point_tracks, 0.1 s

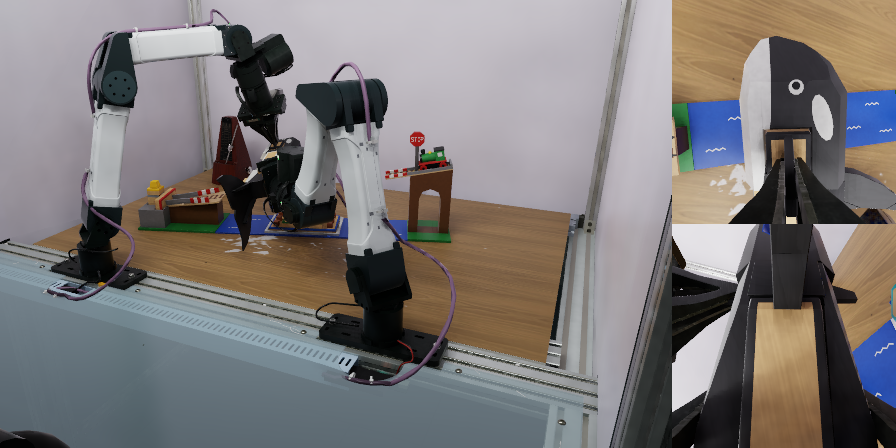R -140 -108 1221, -34 -35 87, 23 87 44, 63. L -144 -198 1277, 24 71 66, 97 -12 -22, 5. Camera 503, 0 -93 -37
0: (286.8, 191.6, 1.117)
1: (267.0, 157.9, 1.203)
2: (277.6, 192.0, 1.240)
10: (255.9, 92.8, 1.197)
11: (278.7, 137.0, 1.274)
12: (268.3, 138.8, 1.280)

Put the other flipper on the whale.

0: (288.9, 194.5, 1.116)
1: (270.7, 163.6, 1.207)
2: (279.7, 192.9, 1.237)
10: (257.5, 94.2, 1.198)
11: (279.4, 138.6, 1.275)
12: (271.2, 140.1, 1.279)
